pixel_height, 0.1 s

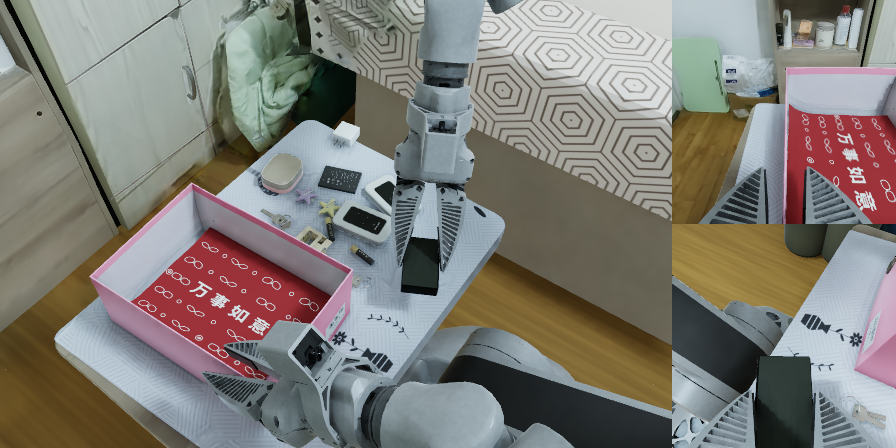R 122 709 513, -6 86 -50, -99 1 13, 50. L -129 686 337, -72 52 46, 54 0 84, 33. Camera 787, 0 78 63, 100 0 0

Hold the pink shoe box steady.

R421252079501503500459 L225366100500500500502
